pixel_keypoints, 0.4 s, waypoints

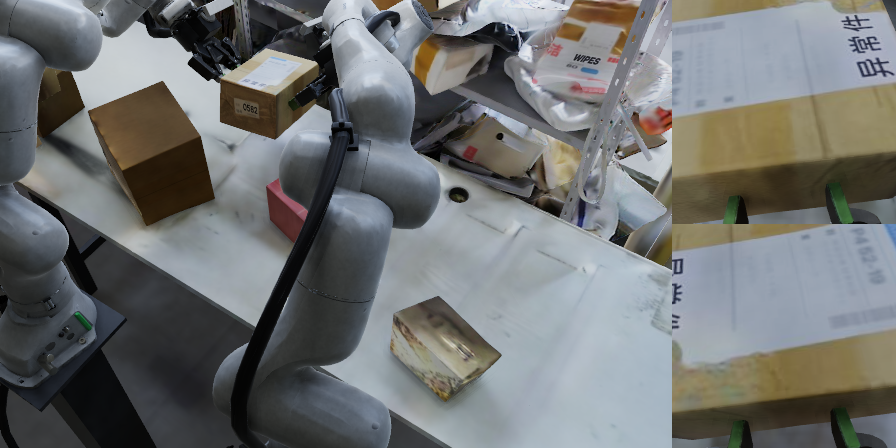R -79 -265 1495, -70 35 63, 43 -50 75, 51. L -221 -315 1543, 66 74 13, -42 50 -76, 51. Camera 1260, 0 -61 -79

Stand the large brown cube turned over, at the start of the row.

R487289537446335545461316537 L370241534396312536415289534
